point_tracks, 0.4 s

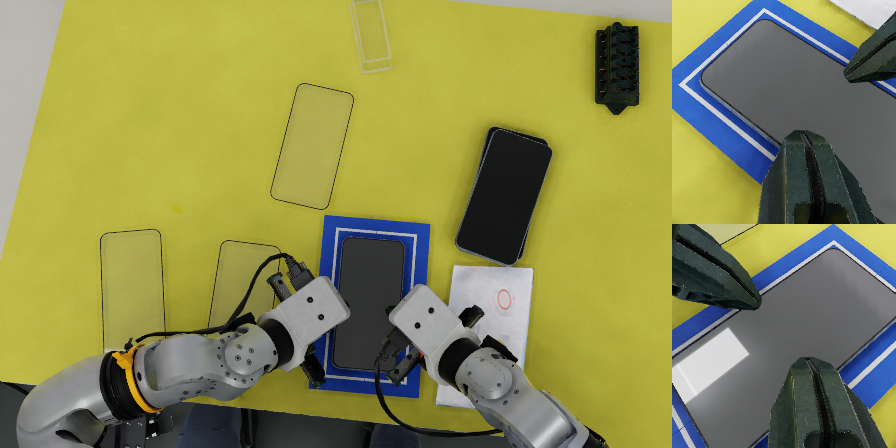R 65 100 941, -56 -37 74, 68 -71 16, 0. L 5 93 944, 64 -26 72, 54 82 -18, 0. Camera 976, 0 -20 -98
0: (467.8, 367.3, 0.853)
1: (388.3, 320.5, 0.940)
2: (400.4, 307.3, 0.943)
10: (264.9, 347.4, 0.857)
11: (345.3, 315.5, 0.942)
12: (335.5, 300.4, 0.946)

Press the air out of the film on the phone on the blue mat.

0: (469.2, 364.8, 0.865)
1: (391.1, 317.6, 0.952)
2: (403.1, 304.6, 0.955)
10: (265.1, 346.5, 0.868)
11: (345.0, 314.0, 0.952)
12: (335.1, 298.6, 0.956)
